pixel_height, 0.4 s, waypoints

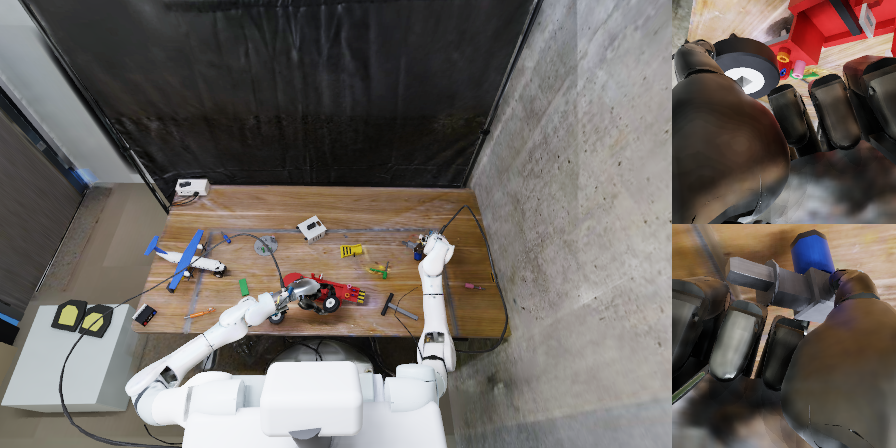R 365 1273 727, -25 97 -1, -68 -19 -71, 27, tips -27 -143 238, -27 -181 240, -7 -144 142, 13 -146 138, 32 -150 128. L -6 1238 472, 64 72 -25, 33 3 94, 60, tips -39 135 234, -41 209 235, -12 152 144, 5 158 133, 24 162 123. Camera 1373, 2 83 55, 100 -2 0

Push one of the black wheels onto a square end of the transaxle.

R409252103508486515473i500500500 L331291167495492479457i500500500m500500500
